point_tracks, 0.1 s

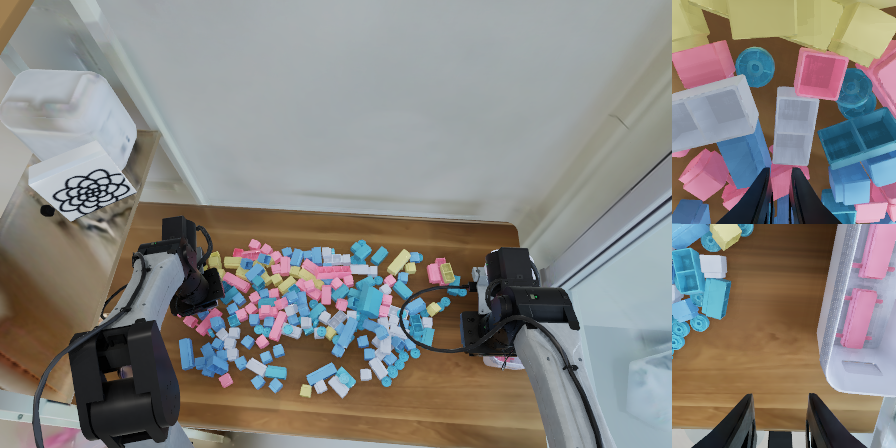R 254 206 769, 2 41 91, 100 1 -3, 29. L -271 169 920, 2 47 88, 93 -33 16, 12. Camera 924, -2 -47 -88
0: (502.8, 328.3, 0.660)
1: (466.4, 341.0, 0.770)
2: (494.6, 341.3, 0.769)
10: (189.1, 284.5, 0.814)
11: (214.7, 301.6, 0.923)
12: (199.7, 307.2, 0.918)

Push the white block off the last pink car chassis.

0: (502.9, 328.2, 0.660)
1: (466.3, 340.9, 0.770)
2: (494.9, 341.3, 0.769)
10: (186.0, 288.1, 0.810)
11: (212.2, 304.9, 0.919)
12: (196.9, 309.9, 0.914)
